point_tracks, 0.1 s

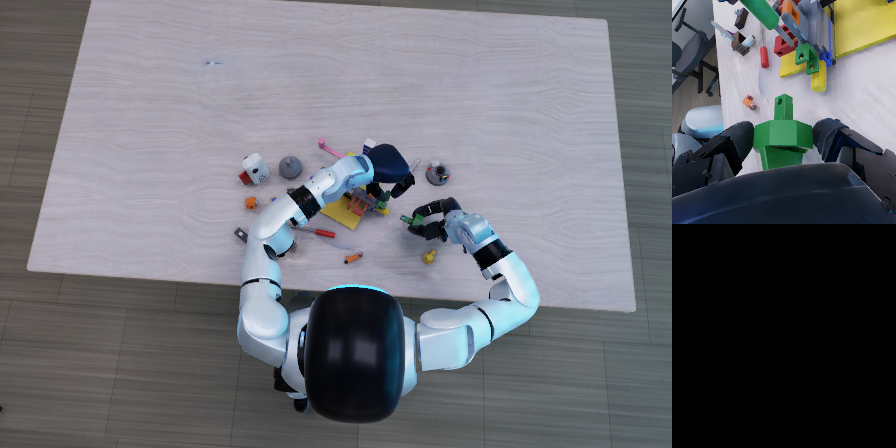R 184 -3 946, -85 18 50, 33 -57 76, 43, tips -19 64 129, -19 116 127, -51 51 53. L 116 -65 885, 9 50 86, 96 -28 6, 12, tips 1 73 124, 2 91 129, 43 43 56. Camera 996, 0 -23 -97
0: (465.8, 212.7, 0.886)
1: (411.8, 230.2, 0.922)
2: (416.6, 215.2, 0.969)
3: (-0.019, 0.064, 0.129)
4: (-0.019, 0.116, 0.127)
5: (-0.051, 0.051, 0.053)
10: (390.2, 159.7, 0.781)
11: (395.5, 192.3, 0.886)
12: (381.7, 196.3, 0.884)
13: (0.001, 0.073, 0.124)
14: (0.002, 0.091, 0.129)
15: (0.043, 0.043, 0.056)

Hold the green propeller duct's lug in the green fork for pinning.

0: (462.1, 212.5, 0.900)
1: (410.5, 224.4, 0.950)
2: (412.1, 220.4, 0.966)
10: (390.8, 161.1, 0.784)
11: (393.1, 194.4, 0.888)
12: (384.5, 196.8, 0.887)
